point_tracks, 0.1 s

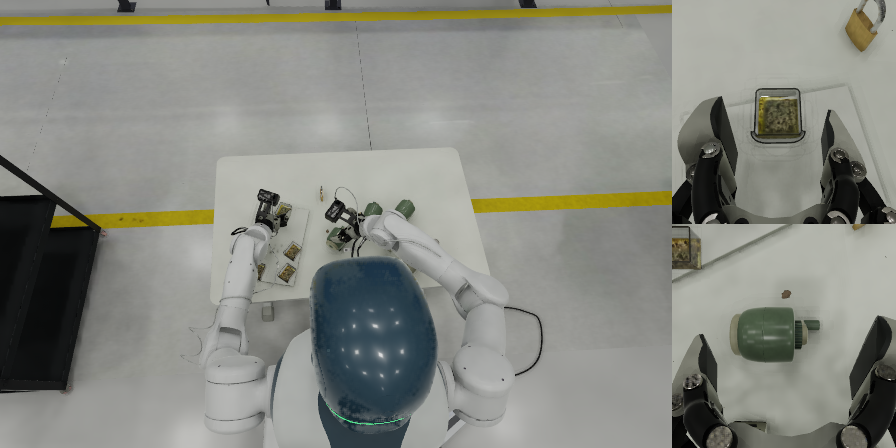R 17 10 1292, -56 -2 83, 54 -76 35, 108. L -202 -53 1361, 28 -54 80, 94 31 -12, 71. Camera 1298, 2 -41 -91
0: (362.4, 227.8, 1.192)
1: (330.7, 241.3, 1.269)
2: (350.8, 212.8, 1.314)
10: (266.0, 227.2, 1.266)
11: (291.9, 213.1, 1.356)
12: (268.6, 205.4, 1.367)

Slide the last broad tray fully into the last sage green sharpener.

0: (360.4, 229.7, 1.191)
1: (329.0, 243.2, 1.270)
2: (349.2, 214.7, 1.313)
10: (266.1, 227.3, 1.266)
11: (291.9, 213.2, 1.356)
12: (268.6, 205.4, 1.367)
